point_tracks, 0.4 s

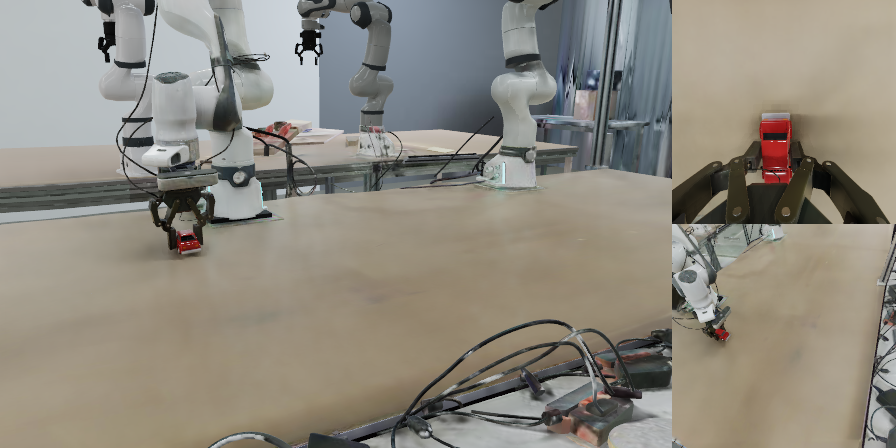R -338 41 1272, 0 95 32, -88 15 -44, 39. Camera 376, 0 -97 -25
0: (181.0, 190.6, 1.234)
1: (198.6, 240.2, 1.285)
2: (172.3, 244.4, 1.259)

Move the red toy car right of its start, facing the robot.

0: (174.4, 190.4, 1.219)
1: (183.4, 242.4, 1.260)
2: (171.2, 243.9, 1.248)
